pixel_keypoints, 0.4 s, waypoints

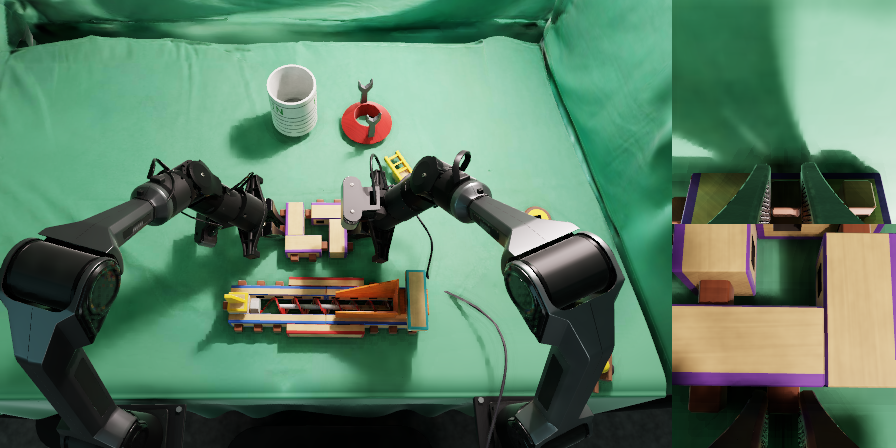R 35 10 897, -51 33 79, -1 -92 38, 13. L -105 10 895, 49 33 81, -2 -92 38, 13. Camera 851, 1 -38 -92

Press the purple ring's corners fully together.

R555471500516515503515499497 L398472498442500496443515501
